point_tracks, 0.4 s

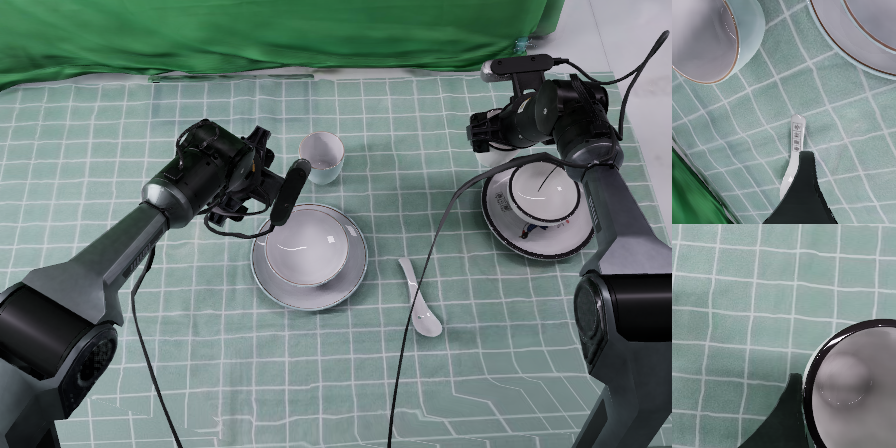R 245 -133 900, -8 1 100, 99 -12 8, 75. L -129 -56 885, 1 8 100, -46 89 -7, 56. Camera 885, 2 -43 -90
0: (534.7, 119.7, 0.780)
1: (470.5, 137.4, 0.896)
2: (532.6, 130.7, 0.904)
10: (233.1, 171.5, 0.765)
11: (235.4, 208.3, 0.882)
12: (259.6, 162.3, 0.888)

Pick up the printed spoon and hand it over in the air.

0: (576.9, 135.8, 0.756)
1: (512.0, 147.8, 0.874)
2: (569.1, 146.4, 0.877)
10: (220.3, 143.6, 0.795)
11: (218.0, 187.7, 0.909)
12: (245.2, 137.7, 0.919)
